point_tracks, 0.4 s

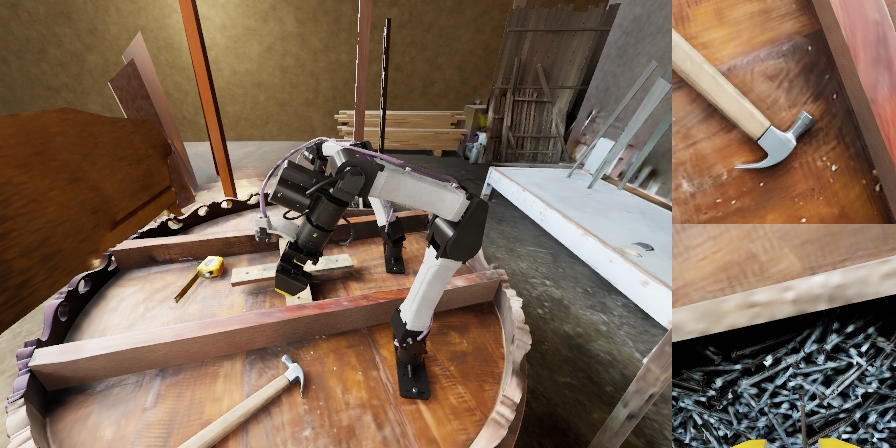R -108 -136 1367, -25 82 52, 26 -46 85, 15. L -91 97 568, -48 75 45, 9 -47 88, 94. Camera 663, 0 -88 -48
0: (319.0, 172.9, 1.305)
1: (312.3, 197.0, 1.353)
2: (314.6, 194.3, 1.382)
10: (317.3, 227.4, 0.514)
11: (296.6, 256.2, 0.618)
12: (283.1, 292.0, 0.518)

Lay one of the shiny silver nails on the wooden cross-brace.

0: (318.7, 173.1, 1.307)
1: (312.1, 197.3, 1.354)
2: (314.6, 194.5, 1.385)
